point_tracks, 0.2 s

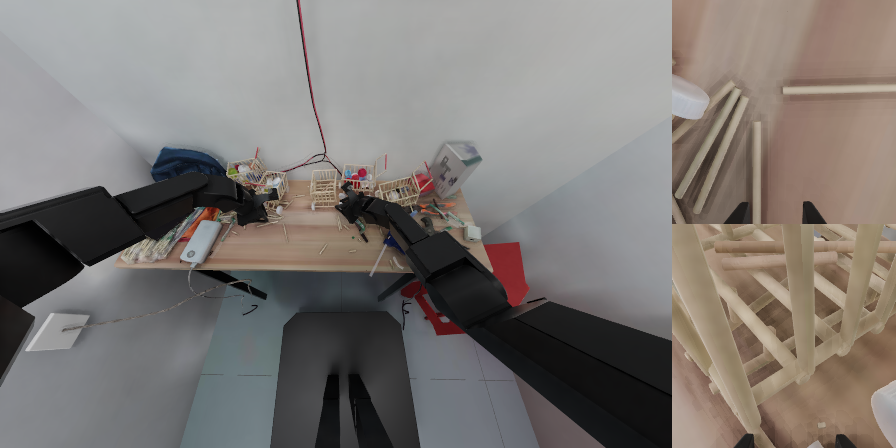R 15 -73 714, -66 -19 72, 62 -69 38, 29. L -239 -22 628, 26 33 91, 30 87 -40, 20. Base. Camera 608, 0 -49 -87
0: (364.4, 209.2, 0.627)
1: (336.0, 209.2, 0.705)
2: (343.9, 200.8, 0.724)
10: (238.3, 201.7, 0.519)
11: (265.3, 222.7, 0.620)
12: (263.6, 212.5, 0.636)
base: (0.000, 0.000, 0.000)

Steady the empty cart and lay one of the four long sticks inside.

0: (364.4, 209.9, 0.627)
1: (336.1, 209.7, 0.705)
2: (343.8, 201.5, 0.723)
10: (238.6, 204.9, 0.545)
11: (264.1, 225.1, 0.645)
12: (262.6, 214.8, 0.662)
base: (0.000, 0.000, 0.001)
